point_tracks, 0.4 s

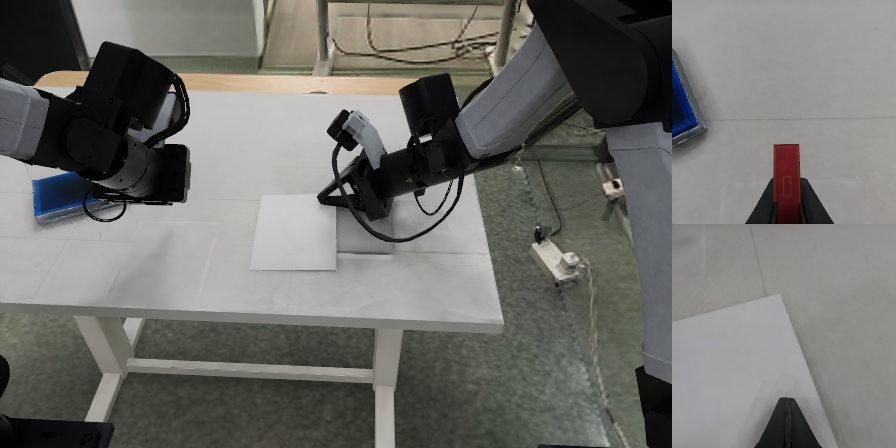R -12 -38 776, -86 25 44, 24 -56 79, 0. L -215 -49 707, 2 10 100, 100 4 -3, 10. Camera 515, 0 -73 -68
0: (406.8, 171.1, 0.723)
1: (325.7, 200.1, 0.768)
2: (329.3, 192.6, 0.784)
10: (128.3, 166.0, 0.588)
11: (177.3, 185.4, 0.707)
12: (154.1, 184.5, 0.708)

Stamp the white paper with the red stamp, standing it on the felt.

0: (408.0, 175.1, 0.725)
1: (327.7, 205.3, 0.771)
2: (331.5, 198.0, 0.787)
10: (18.6, 133.6, 0.610)
11: (98.0, 154.3, 0.724)
12: (85.2, 151.4, 0.729)
